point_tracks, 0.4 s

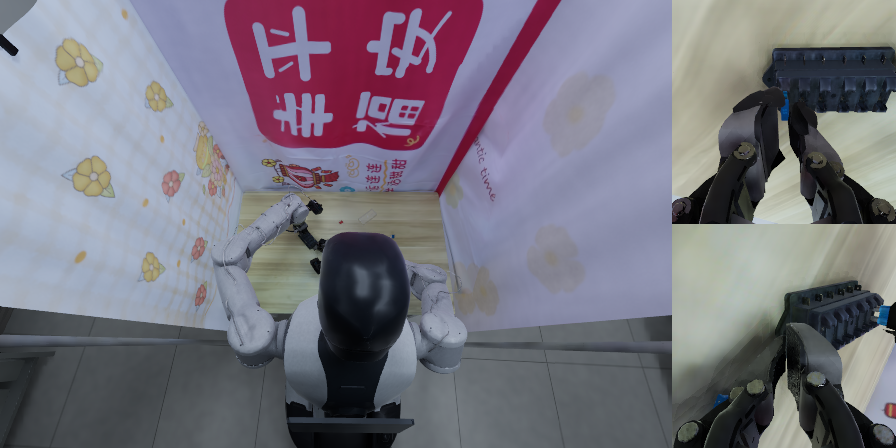R -90 106 1352, -67 -1 74, -46 -78 -43, 0. L -158 29 1340, 2 37 93, 64 71 -30, 4. Camera 1303, -1 -38 -92
0: (334.0, 248.4, 1.264)
1: (317.9, 248.2, 1.357)
2: (315.9, 245.0, 1.348)
10: (298.4, 220.3, 1.229)
11: (303.6, 232.0, 1.337)
12: (300.5, 228.4, 1.344)

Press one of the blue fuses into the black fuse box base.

0: (334.4, 249.4, 1.267)
1: (318.7, 249.5, 1.361)
2: (316.5, 246.3, 1.353)
10: (298.4, 220.5, 1.231)
11: (303.2, 231.9, 1.339)
12: (300.6, 228.9, 1.345)
